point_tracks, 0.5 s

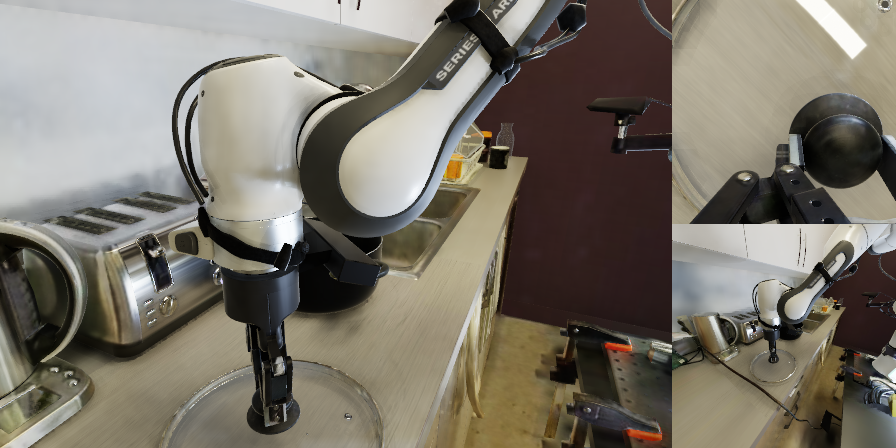R -73 192 464, 1 95 31, 34 29 -90, 46. Camera 396, 0 -94 -33
0: (262.6, 301.5, 0.427)
1: (264.2, 380.1, 0.494)
2: (276.2, 420.0, 0.434)

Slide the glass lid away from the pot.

0: (261.6, 310.4, 0.405)
1: (265.6, 401.9, 0.456)
2: (269.8, 419.5, 0.432)
